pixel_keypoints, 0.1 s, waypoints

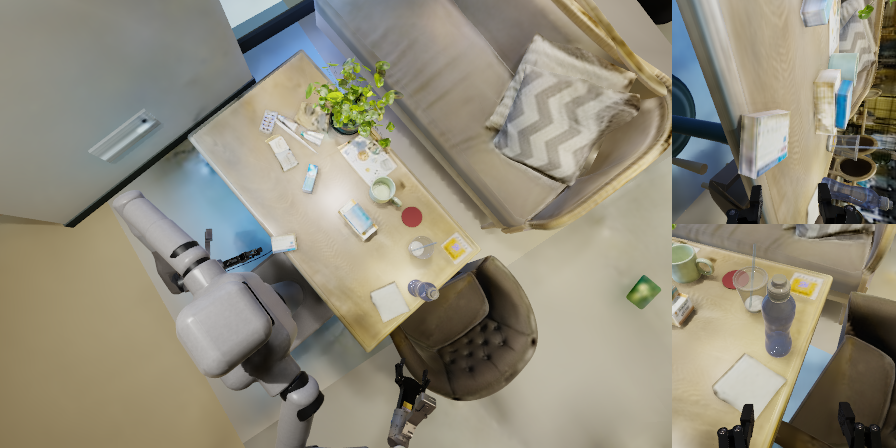R 242 451 1012, 36 -64 68, 89 46 -4, 70. L -309 110 1273, 82 -34 46, 37 -30 -88, 47. Camera 1366, 1 -13 -99

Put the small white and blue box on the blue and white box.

L395560516425538506423545515
